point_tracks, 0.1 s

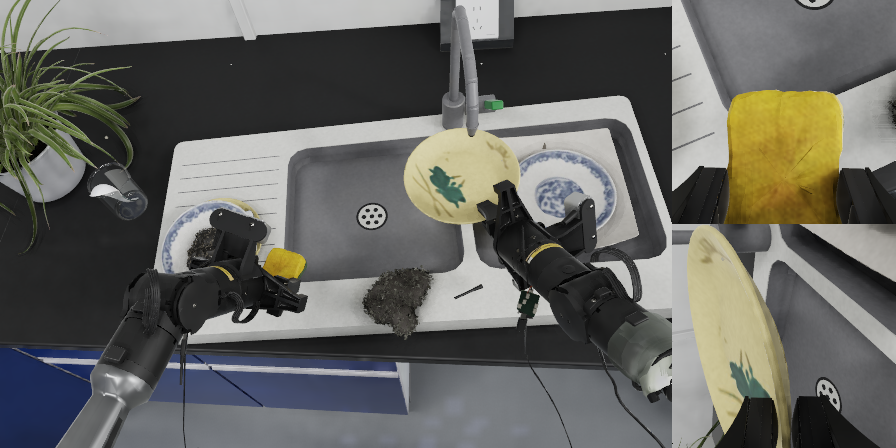R 213 -11 772, -25 -44 86, 33 80 50, 5. L -88 74 757, 37 -2 93, 89 28 -35, 44. Camera 855, -16 -48 -86
0: (537.2, 258.2, 0.668)
1: (487.2, 208.4, 0.766)
2: (490.7, 223.0, 0.778)
10: (222.5, 289.2, 0.645)
11: (292.0, 285.4, 0.746)
12: (252.4, 270.6, 0.768)

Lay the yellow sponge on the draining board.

0: (539.5, 252.4, 0.671)
1: (490.5, 204.2, 0.769)
2: (493.2, 215.7, 0.780)
10: (220.7, 313.1, 0.713)
11: (278.8, 304.9, 0.819)
12: (242.9, 293.4, 0.836)
